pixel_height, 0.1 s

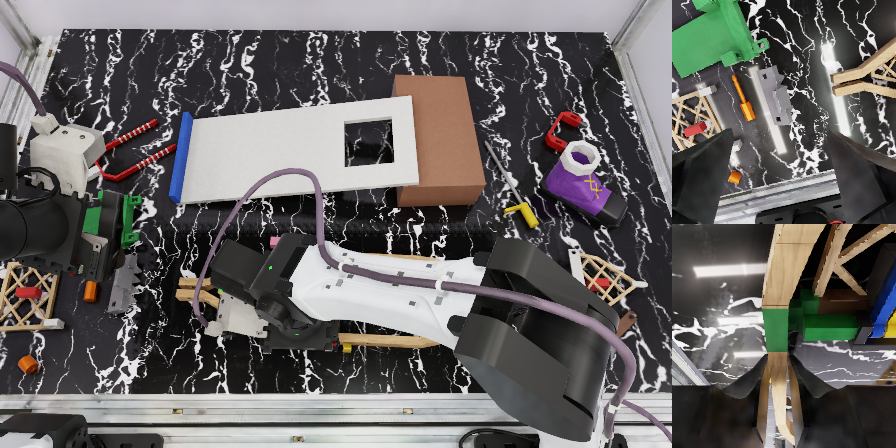R -1 711 174, 2 100 0, 3 0 100, 13. L -299 568 250, 14 85 51, 96 1 -28, 76. Camera 724, 1 89 45, 100 -1 0

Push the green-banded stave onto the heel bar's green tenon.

R328336014500500500487 L089247157500500500501
